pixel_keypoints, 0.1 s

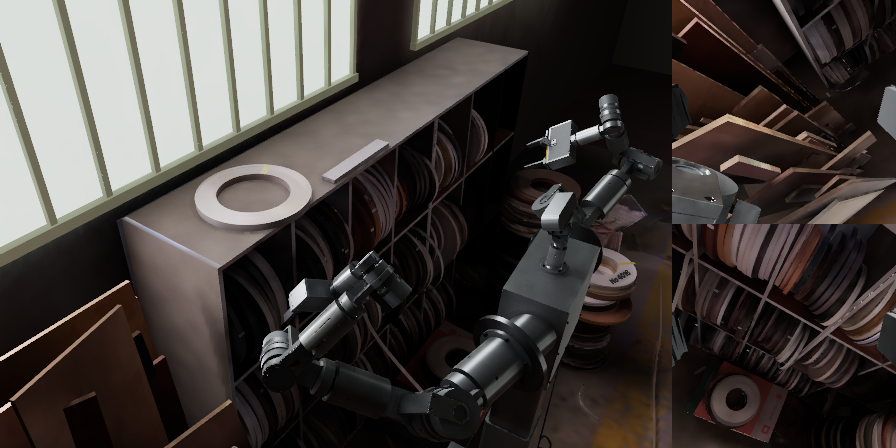R 701 -246 2139, -67 23 70, 25 -82 51, 96. L -75 233 1477, -47 50 72, 86 10 49, 96. Base. Camera 1587, 0 -83 -56

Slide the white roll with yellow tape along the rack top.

B509495500
